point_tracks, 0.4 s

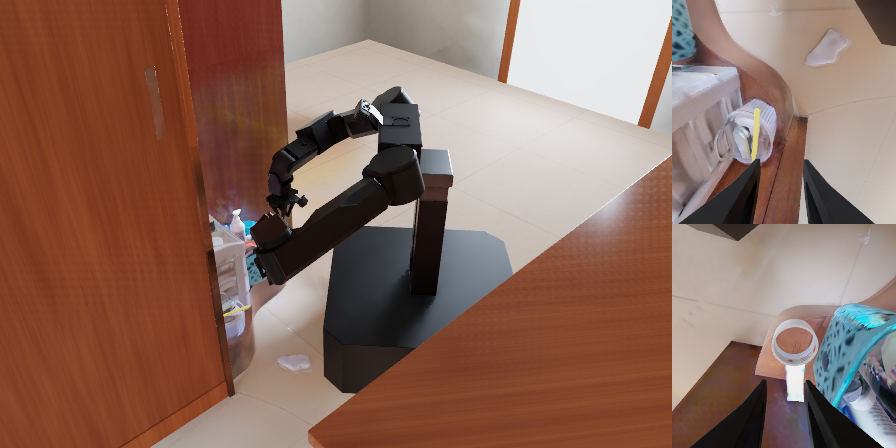R -184 -29 2096, 3 83 56, -58 47 -66, 29. L -199 160 1742, -19 77 61, 66 56 -50, 33. Base. Camera 1344, 0 -83 -56
0: (281.5, 186.6, 2.028)
1: (288.5, 212.6, 2.112)
2: (279.7, 219.0, 2.079)
10: (273.5, 248.0, 1.668)
11: (273.7, 283.7, 1.728)
12: (263.0, 272.7, 1.755)
base: (0.000, 0.000, 0.000)

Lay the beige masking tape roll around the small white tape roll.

0: (282.5, 194.0, 2.071)
1: (289.8, 219.6, 2.153)
2: (279.4, 225.3, 2.124)
10: (273.5, 247.9, 1.668)
11: (273.8, 283.7, 1.728)
12: (262.8, 272.5, 1.755)
